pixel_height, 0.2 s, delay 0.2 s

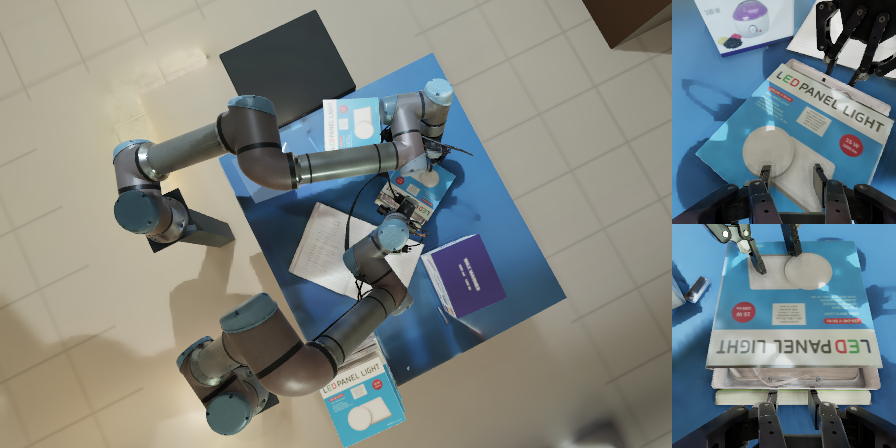R 205 1395 163, 18 94 29, 84 1 -55, 34. L 280 1371 315, 2 88 -47, -100 1 -3, 45. Camera 1420, 0 100 10, 100 0 0

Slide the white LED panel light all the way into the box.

R401212027500500500501 L422167049500500500499
